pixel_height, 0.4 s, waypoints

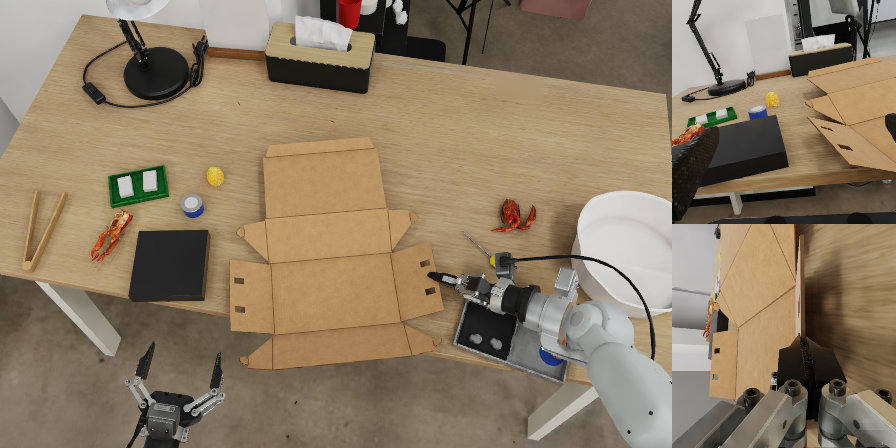R 177 1012 448, -80 40 46, 46 88 4, 2. L -235 926 290, 12 3 99, 99 9 -13, 100. Camera 1049, 0 88 48, 100 0 0

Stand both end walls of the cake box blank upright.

R430275036500505500498 L189344119494502495500
